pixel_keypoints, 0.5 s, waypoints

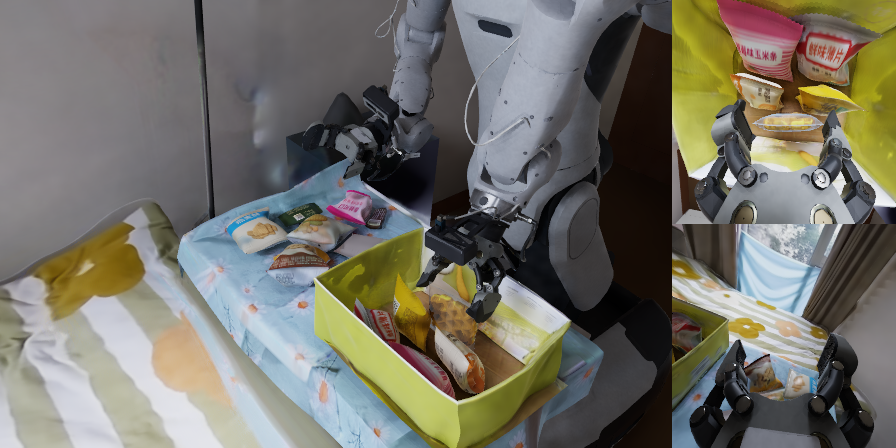R -23 -121 998, -67 34 -67, -67 -66 34, 103. L 172 120 858, -39 91 14, -67 -39 63, 96. Camera 711, 0 -82 -57

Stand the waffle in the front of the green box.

R530375500512433499464367501 L643515504583596502640647506
